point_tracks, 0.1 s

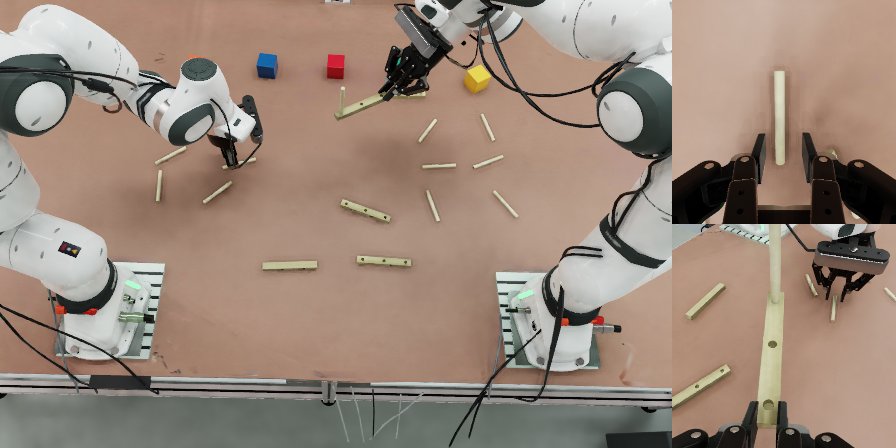R 117 -302 1149, -63 59 51, -47 -81 35, 17. L -272 -168 1311, 0 41 91, 30 87 -39, 34. Camera 1169, 2 -40 -91
0: (423.9, 53.5, 1.088)
1: (390.6, 98.9, 1.142)
2: (382.5, 87.4, 1.155)
10: (223.3, 134.1, 1.202)
11: (234.8, 168.6, 1.301)
12: (230.3, 151.9, 1.322)

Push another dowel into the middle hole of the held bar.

0: (423.9, 53.5, 1.088)
1: (388.8, 96.3, 1.145)
2: (384.3, 90.0, 1.152)
10: (226.3, 134.1, 1.215)
11: (237.2, 168.3, 1.315)
12: (232.3, 151.6, 1.335)
